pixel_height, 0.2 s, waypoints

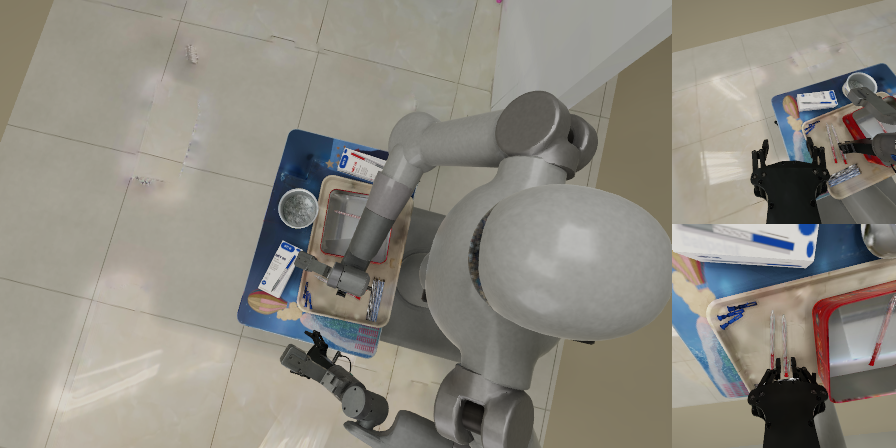R 37 1304 4, 0 100 0, 36 0 93, 19. L -73 1136 -161, -55 77 32, 50 0 87, 70. Camera 1348, 1 99 13, 100 -1 0

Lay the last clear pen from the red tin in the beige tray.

R350270094500500500502 L302349213
